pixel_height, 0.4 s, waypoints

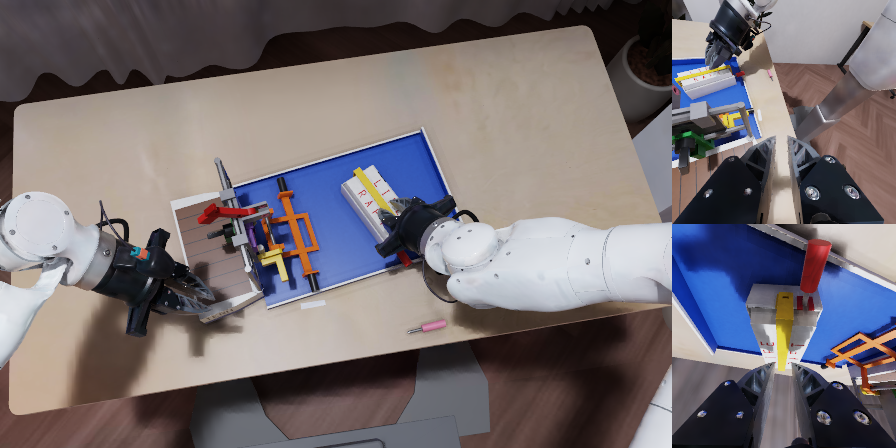R 90 909 335, -37 71 60, -82 5 -57, 19. L -191 801 147, 67 71 -19, -8 -18 -98, 10. Camera 999, 0 95 32, 100 0 0

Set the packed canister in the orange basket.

R389204095501501501499 L202303198500500500501
